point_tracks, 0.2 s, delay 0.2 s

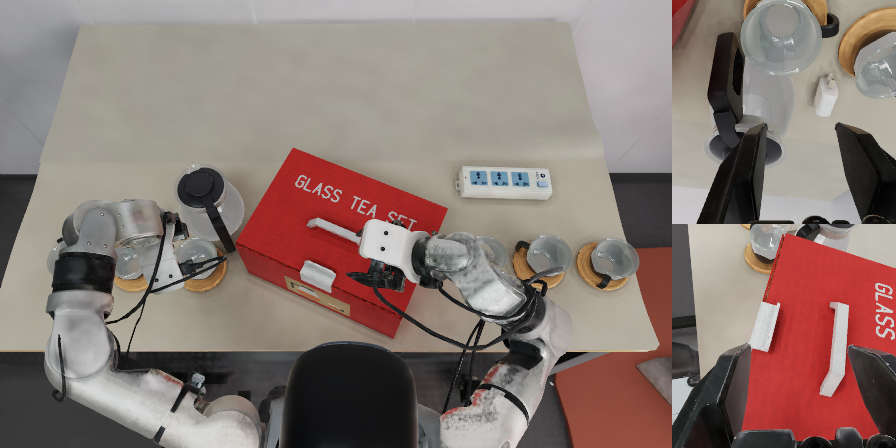R 32 45 702, -73 0 69, 21 -95 22, 54. L -267 22 780, -8 11 99, -96 25 -11, 40. Camera 876, -1 -43 -90
0: (430.7, 259.5, 0.619)
1: (353.4, 281.2, 0.693)
2: (363.6, 230.9, 0.710)
10: (145.3, 230.6, 0.661)
11: (149.5, 242.8, 0.776)
12: (186.9, 233.2, 0.783)

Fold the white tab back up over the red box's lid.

0: (431.3, 259.6, 0.620)
1: (353.8, 283.4, 0.692)
2: (363.7, 232.7, 0.711)
10: (145.2, 230.6, 0.661)
11: (149.3, 242.8, 0.776)
12: (187.2, 233.1, 0.783)
